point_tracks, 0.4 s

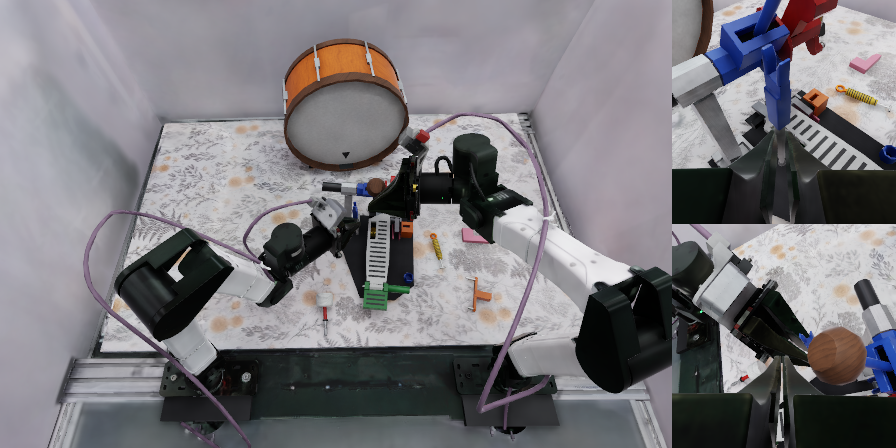R 75 -40 735, -96 -3 28, 24 -60 76, 0. L 42 -3 842, 77 -54 34, 64 65 -40, 7. Camera 853, -2 -51 -86
0: (438.0, 204.5, 0.702)
1: (373.6, 206.3, 0.728)
2: (375.2, 200.6, 0.743)
10: (312.6, 253.1, 0.801)
11: (359.0, 226.4, 0.836)
12: (351.0, 218.6, 0.847)

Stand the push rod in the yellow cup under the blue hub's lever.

0: (440.0, 194.2, 0.705)
1: (375.6, 199.3, 0.723)
2: (376.3, 193.5, 0.739)
10: (316.4, 253.8, 0.808)
11: (359.5, 224.1, 0.846)
12: (353.3, 218.4, 0.853)
